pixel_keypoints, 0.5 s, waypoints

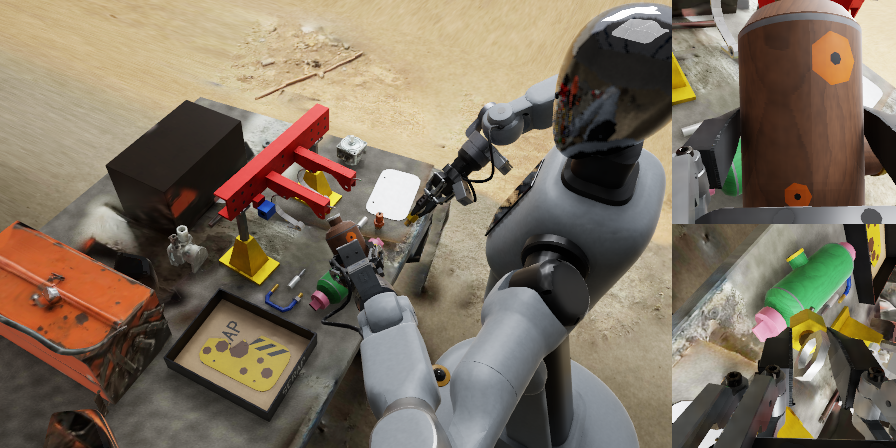R 201 -25 1383, -66 71 24, -59 -30 -75, 24. L 32 57 1230, -20 -39 90, 89 -46 -1, 76. Camera 1189, 1 -66 -75

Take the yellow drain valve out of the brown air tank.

R581436525570486553565489569 L483604491477578501458601491
